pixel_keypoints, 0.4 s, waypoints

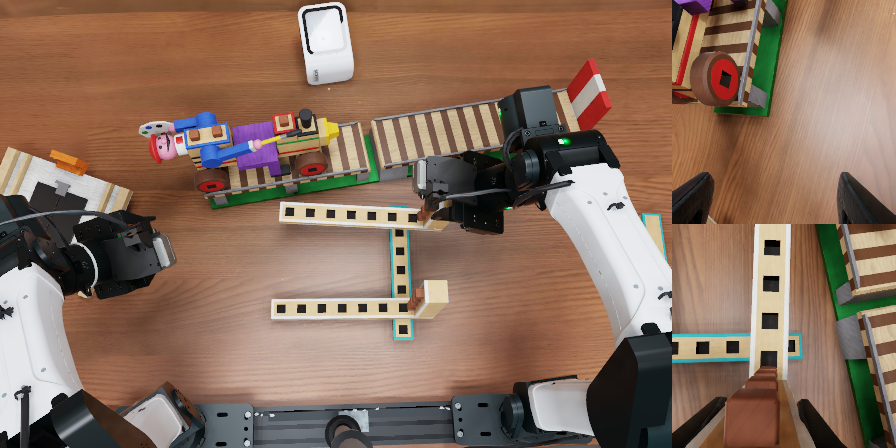R 147 -26 798, -52 17 84, 5 -97 22, 31. L -257 24 787, 49 -24 84, 30 95 10, 57. Camera 910, 1 -31 -95

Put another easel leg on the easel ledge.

R660450520595488517594468509 L244564500328566500309484500
